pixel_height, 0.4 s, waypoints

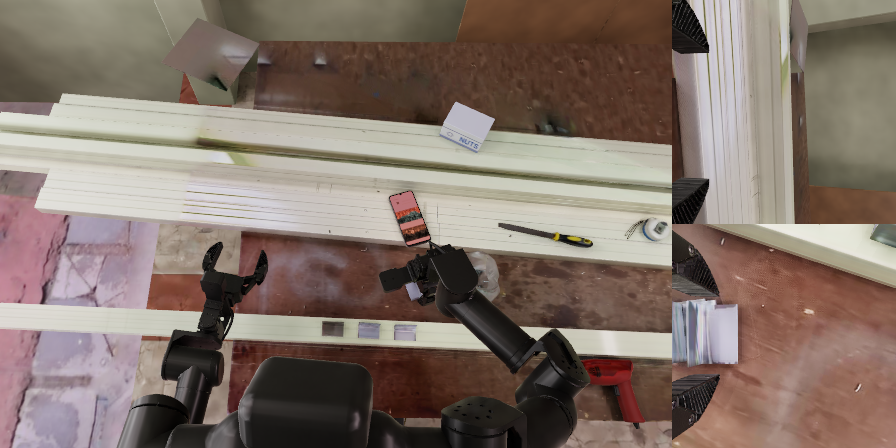R 227 1273 322, -1 100 0, -31 -1 95, 69. L -239 1168 408, 20 26 94, 98 -1 -20, 105. Camera 1298, 0 93 37, 100 0 0

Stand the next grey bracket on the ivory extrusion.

R417287025500500500460
